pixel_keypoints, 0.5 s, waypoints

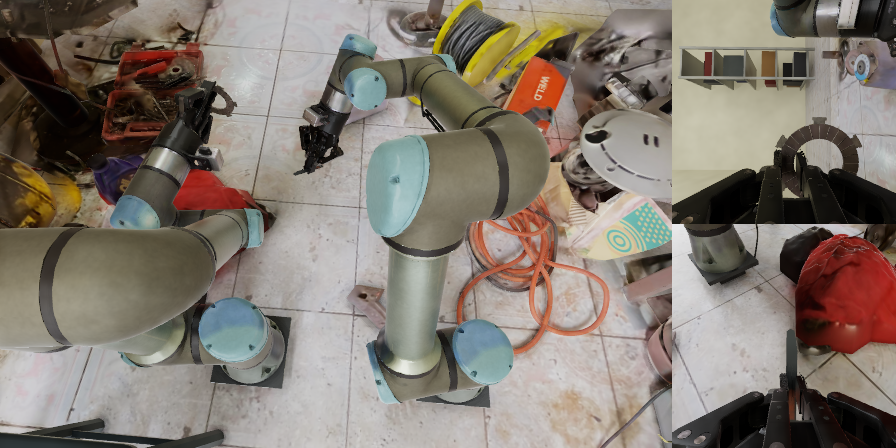R -65 -147 1048, -38 74 55, -74 -61 30, 11. L -253 -264 821, 27 -86 44, -2 45 89, 17. Camera 1042, 2 -45 -89

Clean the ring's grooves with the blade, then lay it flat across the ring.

R531279519508346485501340481 L415366566452315545451305564
